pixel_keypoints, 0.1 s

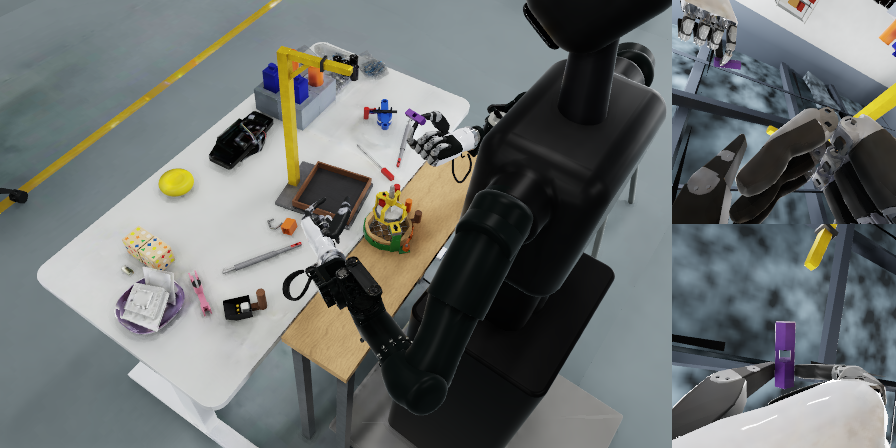R 181 -228 1223, -56 -55 -62, -69 72 -1, 14, tips -15 126 190, -16 169 200, -26 128 150, -48 134 143, -69 139 137. L -4 -50 1204, 27 -92 28, -75 -2 66, 59, tips 57 116 194, 59 196 201, 60 135 146, 80 139 136, 101 145 128. Camera 1143, 0 -62 -78

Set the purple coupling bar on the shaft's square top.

R610390501589341492583351493t500500500 L483543500484465502513465498t500500500i500500500
